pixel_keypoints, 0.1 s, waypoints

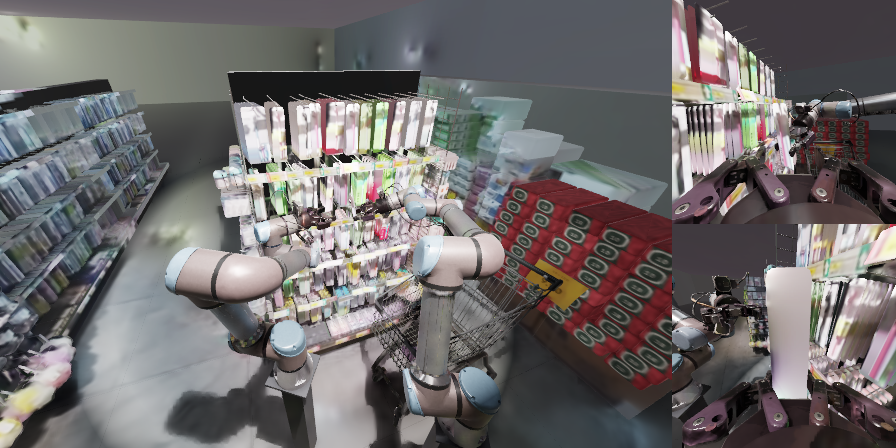R 90 -41 1213, -91 32 28, 7 -55 83, 54. L -27 -43 1094, 81 -25 53, 58 48 -66, 78. Camera 1823, 0 -84 -54

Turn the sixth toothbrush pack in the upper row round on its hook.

R543476501522498488519492460 L483497532512495520503480516
